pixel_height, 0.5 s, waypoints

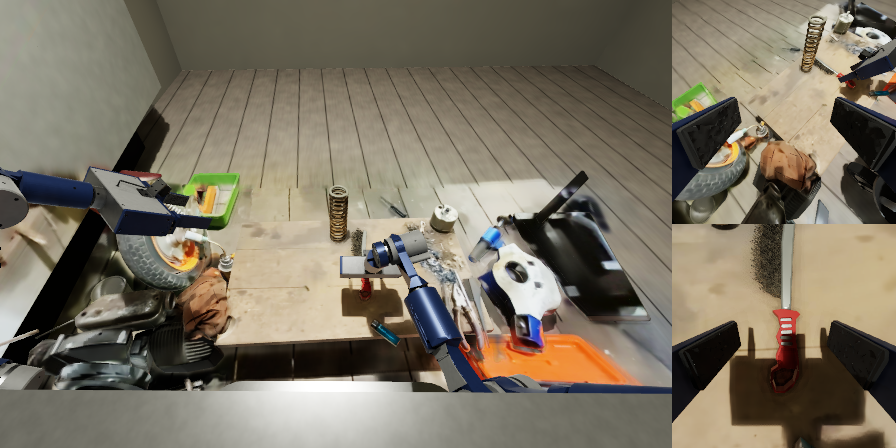R 90 738 462, 1 91 42, 100 0 0, 85. L -312 457 445, 46 72 52, 73 3 -68, 86. Base. Camera 781, 0 74 67, 100 0 0

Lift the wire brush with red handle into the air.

R366277023501500500469 L193212323500500500500 B500500500
